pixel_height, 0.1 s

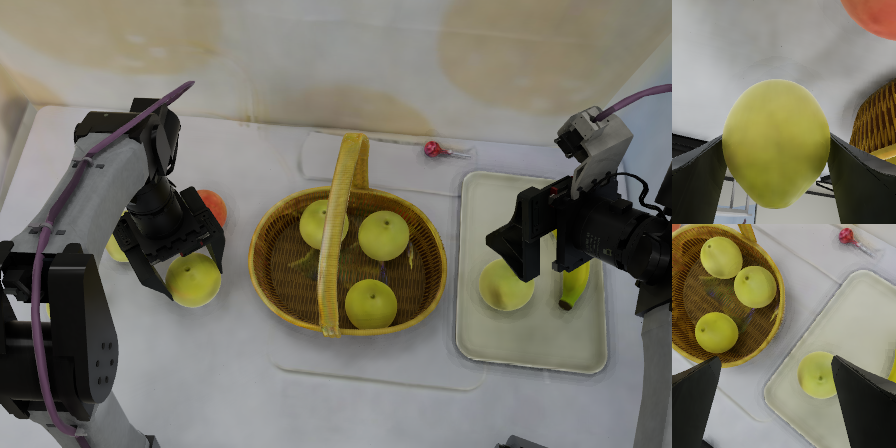R 221 619 274, -51 58 63, 84 18 51, 84. L -183 787 265, 8 98 -18, 84 4 54, 70. Camera 864, 2 92 40, 100 -2 0

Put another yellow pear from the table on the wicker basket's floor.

R522223245500500500501 L214263137504496499485
